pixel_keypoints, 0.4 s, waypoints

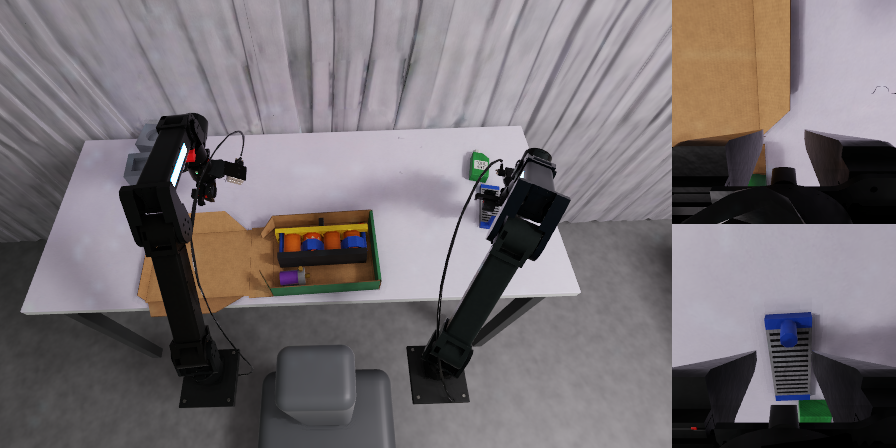R 450 -29 1077, 7 34 94, -97 -20 15, 50. L -332 -82 1053, 1 50 87, -6 -86 50, 39. Camera 1004, -2 -50 -87

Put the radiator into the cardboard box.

R670471541661496540651494534 L363411500378438502376469498
